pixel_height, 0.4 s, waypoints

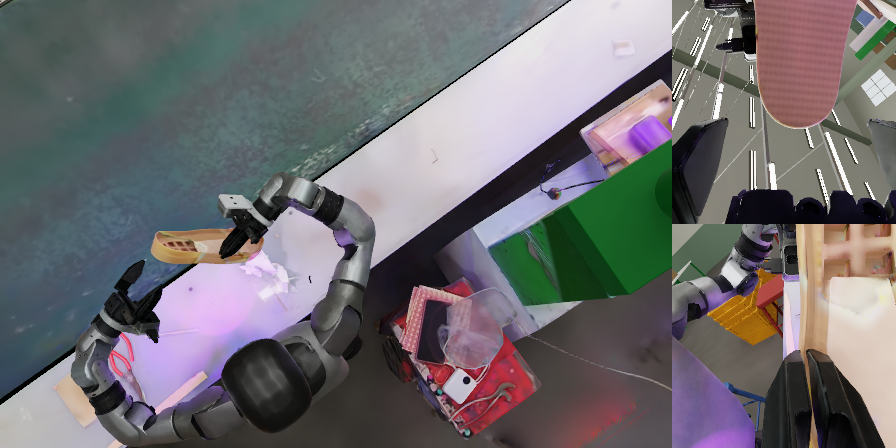R -220 1237 136, -68 24 -70, -47 59 66, 3. L -357 1209 87, 61 -12 78, -60 57 56, 81. Camera 1468, 0 99 15, 100 0 0

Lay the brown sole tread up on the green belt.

R220256246499497505497 L151276269503507509500
